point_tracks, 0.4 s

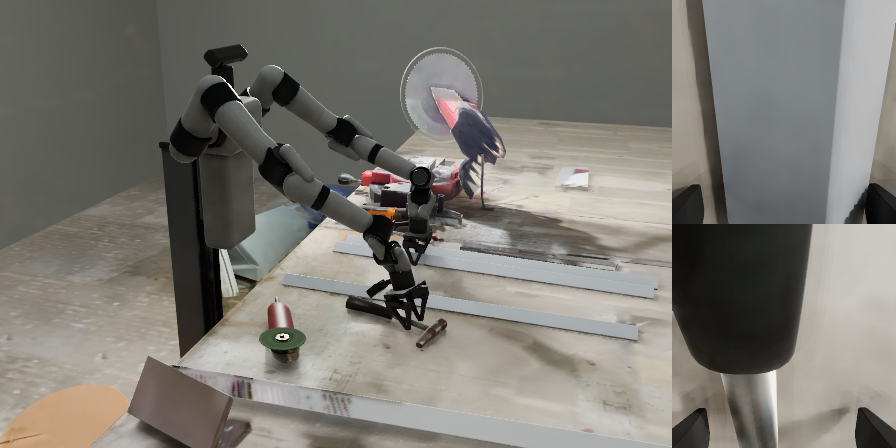R 193 241 1695, 27 96 13, 63 -27 73, 55. L 247 104 2080, 1 94 35, 36 -32 87, 61. Camera 824, 0 -94 -34
0: (401.3, 275.4, 1.679)
1: (405.1, 326.9, 1.667)
2: (421.6, 315.4, 1.723)
10: (418.4, 221.2, 2.038)
11: (420.3, 253.3, 2.115)
12: (413.5, 263.1, 2.045)

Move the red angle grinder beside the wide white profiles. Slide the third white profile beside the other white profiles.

0: (401.1, 275.2, 1.677)
1: (404.7, 326.8, 1.664)
2: (421.6, 315.5, 1.719)
10: (418.7, 220.2, 2.037)
11: (420.7, 252.2, 2.115)
12: (413.7, 262.2, 2.044)
